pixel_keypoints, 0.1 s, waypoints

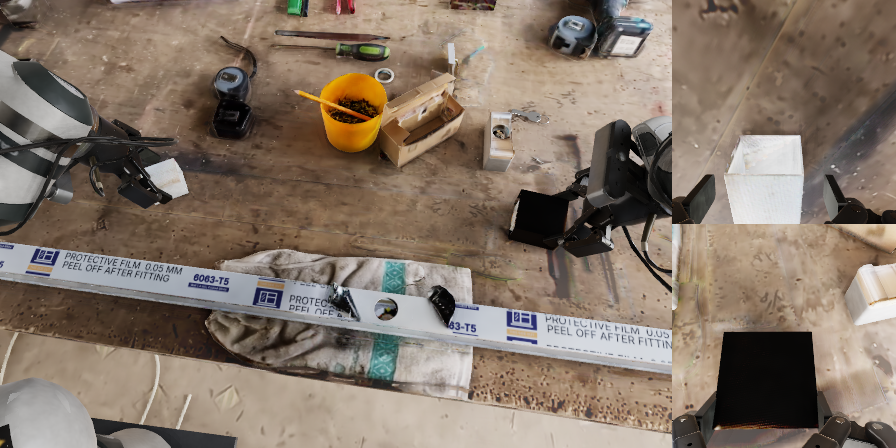R 349 -5 737, -43 24 87, 34 -85 41, 77. L -306 -78 810, 36 30 89, -38 -82 43, 89. Camera 698, -5 -45 -89

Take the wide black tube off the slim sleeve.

R784450490714513503717468482 L275390499322400499335470500
